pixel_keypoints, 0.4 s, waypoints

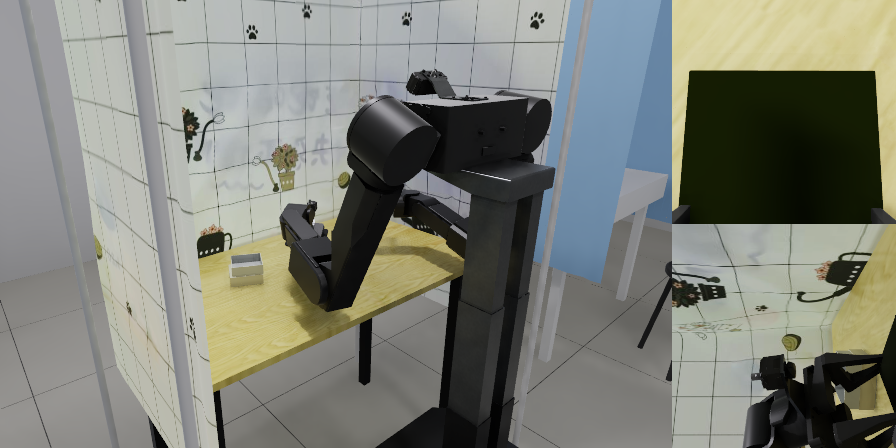R 66 -63 1446, -100 0 -2, -1 94 34, 99. L -76 73 1413, 15 58 80, 97 8 -24, 69. Camera 598, 0 -94 -34

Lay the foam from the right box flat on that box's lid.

R560469500522439499521498501 L467502500487538501462535499
